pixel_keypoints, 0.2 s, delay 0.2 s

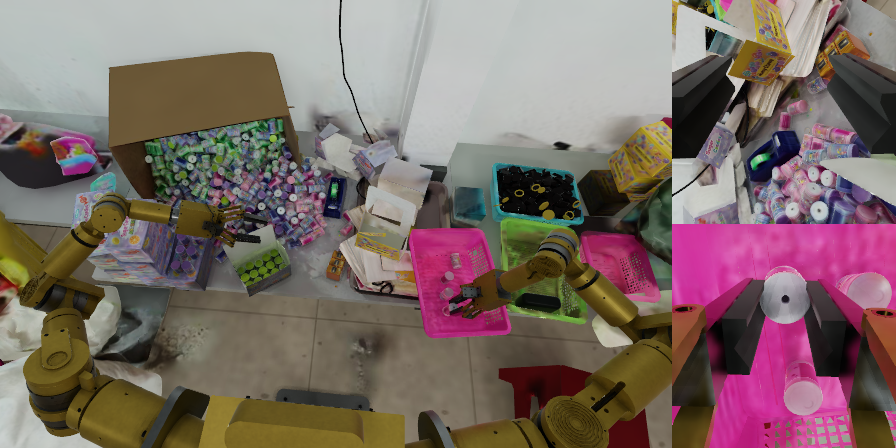R 357 251 1118, -26 44 86, 9 -88 47, 22. L -218 18 1076, 87 17 46, -38 82 43, 54. Camera 1243, 2 -49 -87

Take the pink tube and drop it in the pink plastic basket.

R640613516618642511616616517 L383499500422527502429492498
